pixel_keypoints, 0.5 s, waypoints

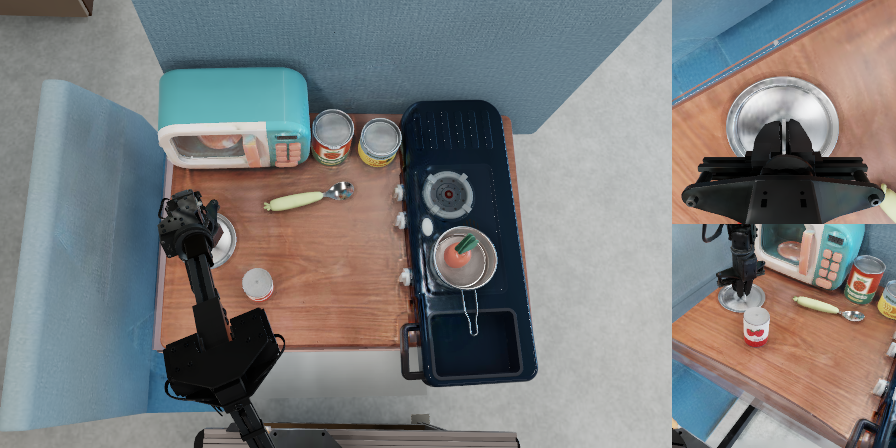R -209 20 904, -6 25 97, 46 -85 25, 3. Camera 911, 6 -26 -96

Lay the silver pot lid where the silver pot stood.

R367473459377516464382501464
